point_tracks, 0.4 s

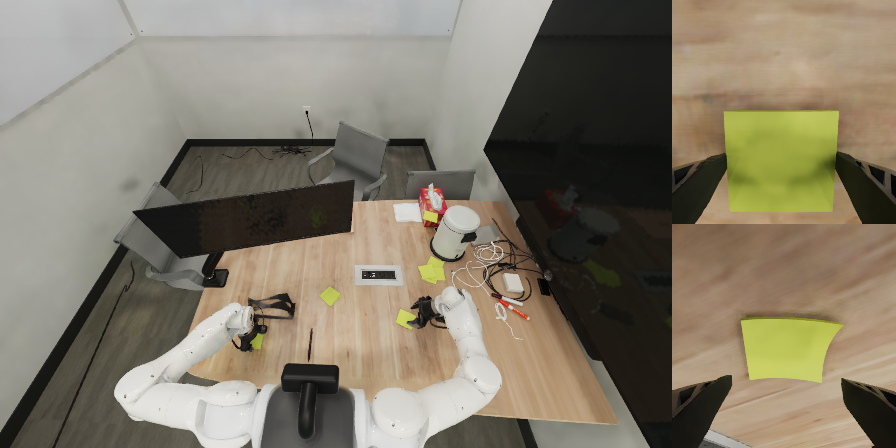R 333 406 1220, -48 46 74, -43 62 -66, 79. L -354 490 1162, 1 65 76, -5 76 -65, 75. Camera 1246, -1 -65 -76
0: (430.1, 308.3, 1.130)
1: (412.9, 305.4, 1.252)
2: (407.4, 323.9, 1.187)
10: (245.8, 328.6, 1.070)
11: (250.4, 350.4, 1.131)
12: (255.8, 327.5, 1.192)

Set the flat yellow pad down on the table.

0: (428.1, 310.6, 1.152)
1: (411.3, 307.9, 1.274)
2: (406.1, 326.3, 1.207)
10: (247.8, 331.3, 1.091)
11: (253.4, 347.5, 1.164)
12: (256.4, 334.7, 1.199)
